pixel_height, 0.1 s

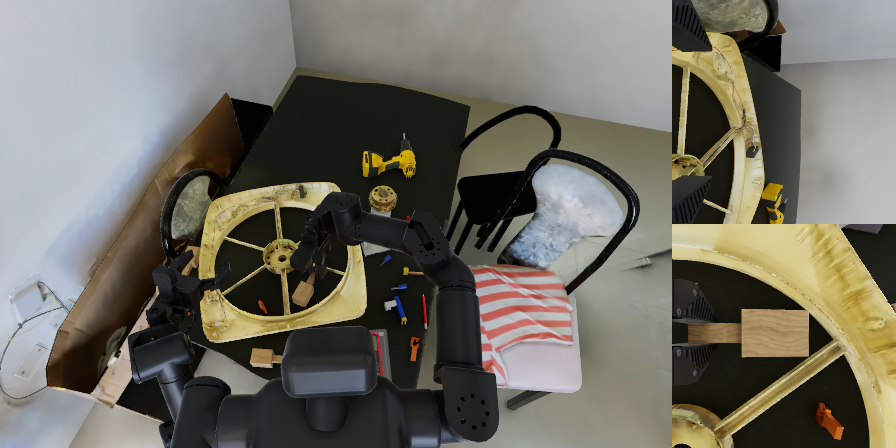R -90 1097 563, -7 98 -16, -90 0 44, 18. L -375 965 571, 25 27 93, 97 -2 -25, 108. Camera 1185, -1 82 57, 100 2 0

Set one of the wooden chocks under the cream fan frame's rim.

R314276085500500500482
